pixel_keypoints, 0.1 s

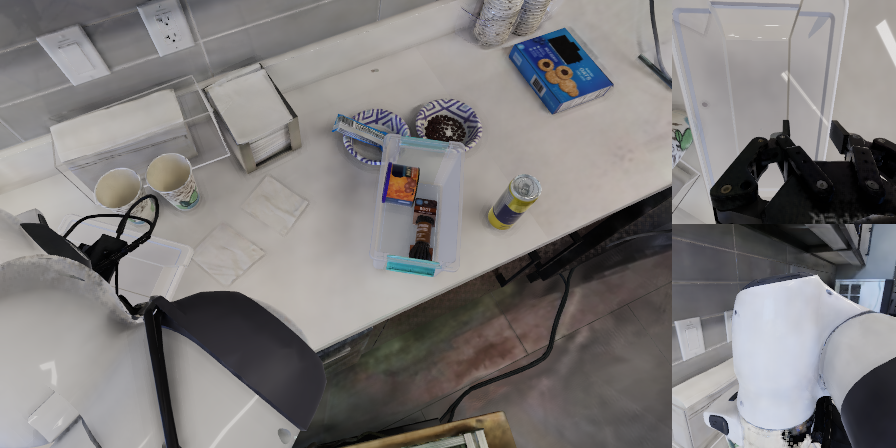R -437 131 805, -1 39 92, -27 89 -38, 51. Camera 863, 0 -40 -92

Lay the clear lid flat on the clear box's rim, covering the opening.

R211588397258606403249633420
